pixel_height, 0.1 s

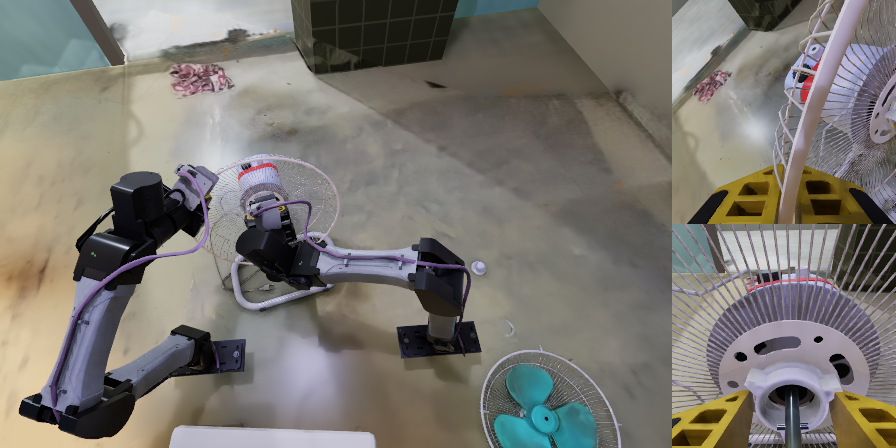R -171 698 426, -29 25 92, 95 0 30, 43. L -289 600 411, 18 52 84, 80 42 -43, 4. Camera 1088, -1 87 49, 100 1 0

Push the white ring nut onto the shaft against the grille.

R267211389506501501482 L201193488500500500496
